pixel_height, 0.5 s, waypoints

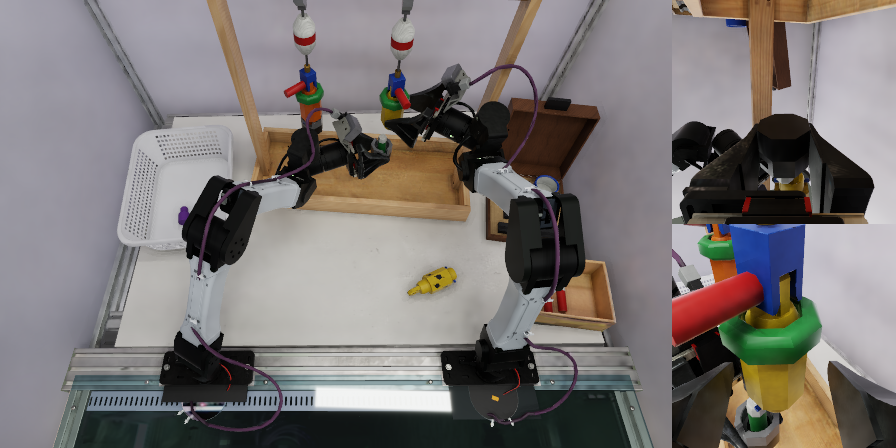R 116 653 653, -87 -18 47, 47 1 88, 72. L 87 767 637, 95 -6 31, -31 0 95, 46. Camera 948, -2 87 50, 100 2 0

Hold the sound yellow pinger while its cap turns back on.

R395111295500496500500 L381151175501501502486
